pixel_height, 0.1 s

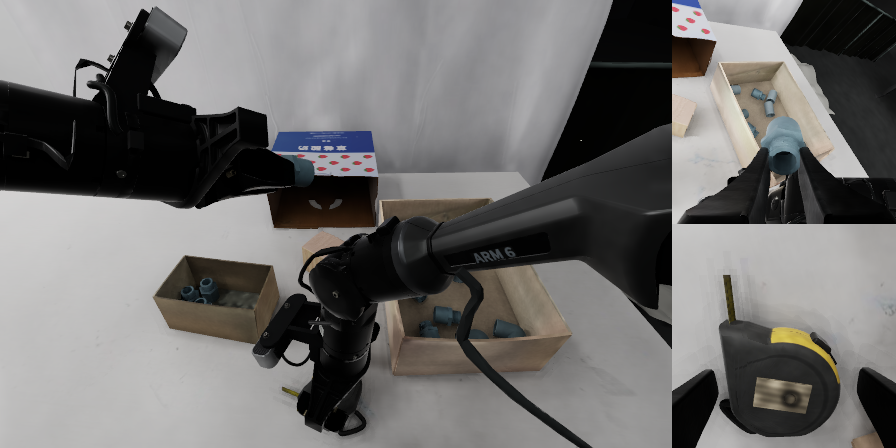R -2 458 222, -6 100 2, 40 1 92, 95. L -59 158 263, 69 48 54, 72 -54 -44, 18. Camera 482, -1 63 77, 100 1 0

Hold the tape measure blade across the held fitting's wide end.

R337385023501499501496 L272175324500500500482
